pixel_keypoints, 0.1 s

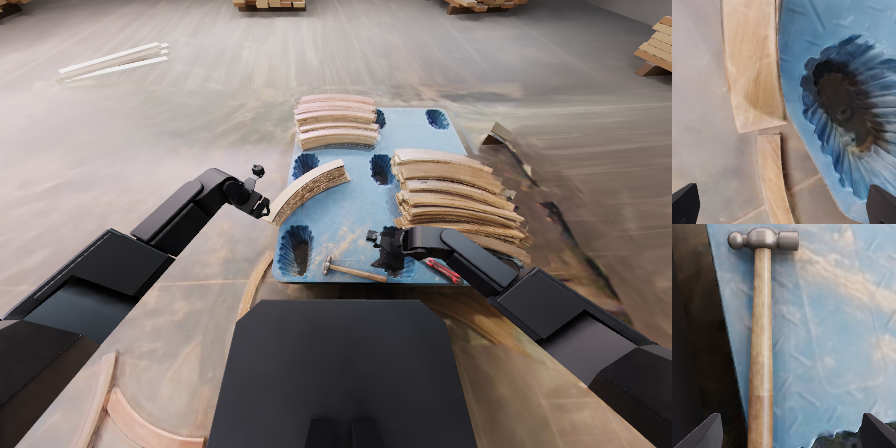R 127 102 605, -50 34 80, 22 -84 50, 64. L -258 -54 620, 13 26 96, 87 43 -24, 77. Base. Camera 865, 1 -50 -87

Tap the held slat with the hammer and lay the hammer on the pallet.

R569530494538564491542525498 L397454490434487489409468494 B500500500
